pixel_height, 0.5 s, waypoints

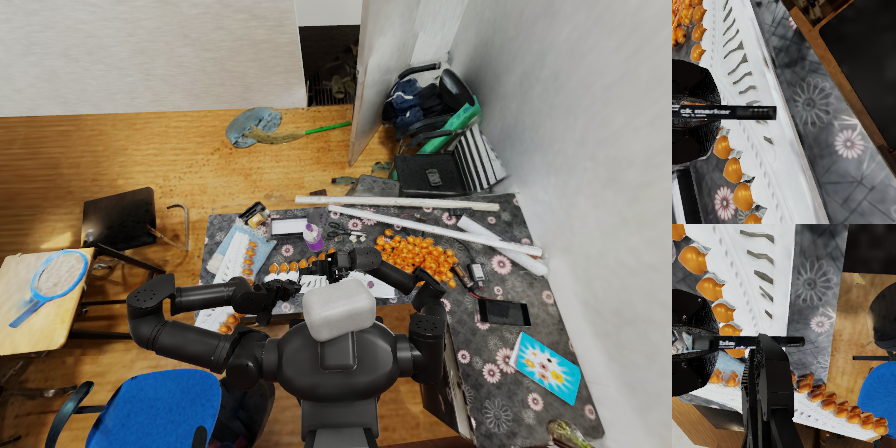R -144 1160 276, -66 75 3, -75 -65 -14, 15. L -169 1190 234, 30 90 33, -87 11 48, 13. Camera 1349, 0 92 40, 100 0 0

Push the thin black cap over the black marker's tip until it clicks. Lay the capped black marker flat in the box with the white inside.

R302276182499498500485 L298282168502501498487
